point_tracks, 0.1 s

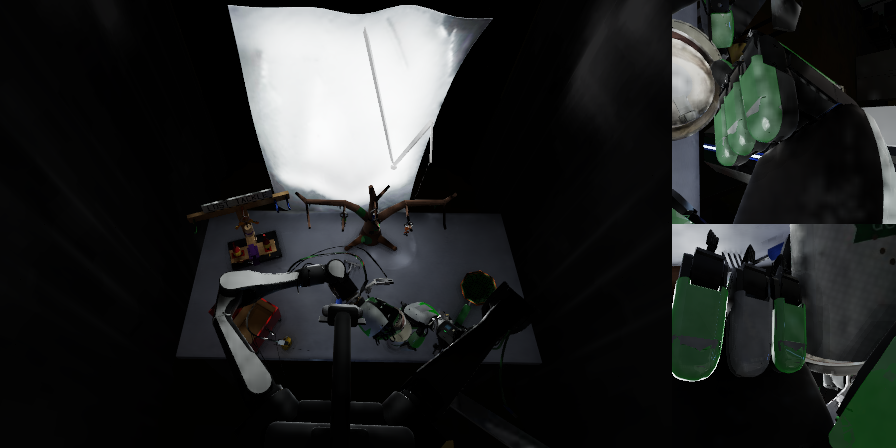R 205 359 1240, -86 47 20, 25 73 -64, 67, tips 37 118 70, 41 24 77, 23 75 5, 37 73 -8, 46 76 -27. L 169 287 1172, 50 34 80, 36 76 -55, 61, tips 18 -115 84, 20 -27 87, 17 -74 18, 35 -74 8, 51 -73 -3. Camera 1291, 0 -56 -83
0: (432.8, 319.0, 1.216)
1: (394.4, 322.6, 1.268)
2: (404.1, 347.2, 1.212)
3: (0.037, 0.118, 0.070)
4: (0.041, 0.024, 0.077)
5: (0.023, 0.075, 0.005)
6: (0.037, 0.073, -0.008)
7: (0.046, 0.076, -0.027)
10: (375.0, 311.5, 1.076)
11: (397.2, 329.6, 1.150)
12: (385.4, 306.0, 1.194)
13: (0.018, -0.115, 0.084)
14: (0.020, -0.027, 0.087)
15: (0.017, -0.074, 0.018)
16: (0.035, -0.074, 0.008)
17: (0.051, -0.073, -0.003)

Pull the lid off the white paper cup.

0: (432.8, 319.0, 1.216)
1: (396.7, 328.5, 1.254)
2: (401.6, 340.9, 1.226)
3: (0.037, 0.119, 0.070)
10: (365.3, 309.5, 1.079)
11: (386.5, 325.7, 1.158)
12: (376.2, 305.4, 1.195)
14: (0.020, -0.026, 0.087)
